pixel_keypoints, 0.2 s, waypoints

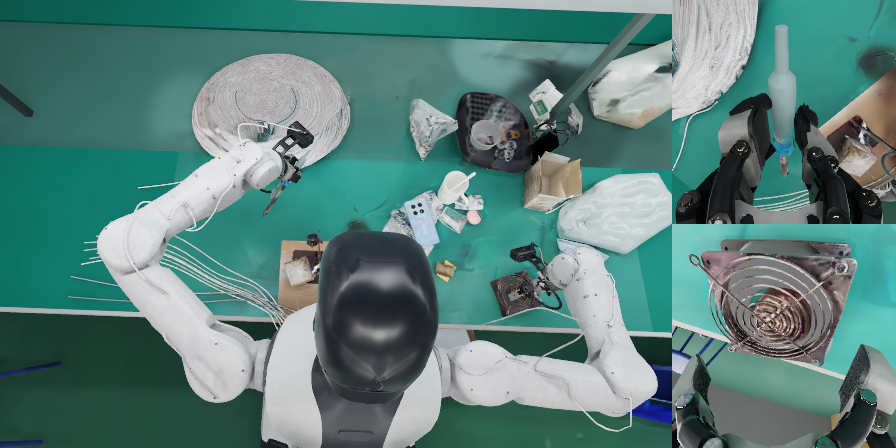R 587 213 1262, -13 42 90, 95 -22 24, 119. L -117 -155 1169, 30 -8 95, 72 67 -17, 18. Camera 1330, 1 -31 -95

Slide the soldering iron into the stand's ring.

R712586500669613499708593501 L450414469472415472466410470
